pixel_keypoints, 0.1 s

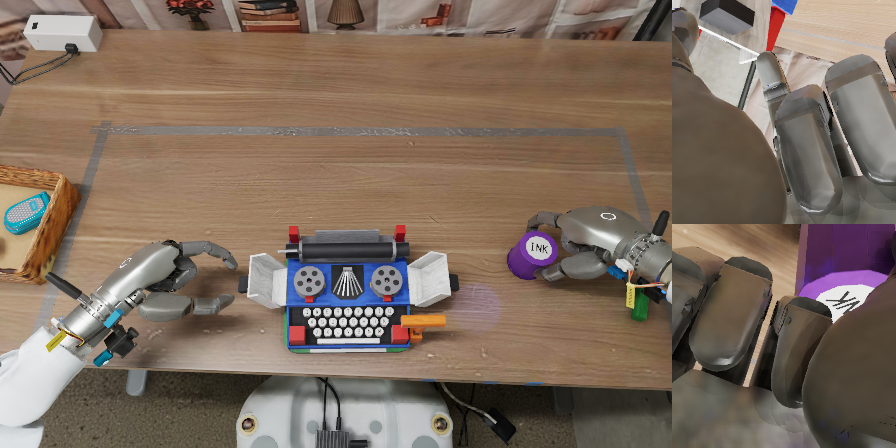R 338 50 789, -17 42 89, -2 90 -43, 58, tips -70 -130 232, -67 -203 233, -30 -138 134, -6 -138 134, 8 -149 123. L -159 86 702, 80 25 54, -1 -90 43, 40, tips -68 140 222, -67 191 223, -35 150 122, -17 156 123, 5 158 114. Camera 778, -1 -44 -90

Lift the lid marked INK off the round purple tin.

R753495485703516484710569491t500500500 L310562500394557501391619498t500500500i500500500l500500500
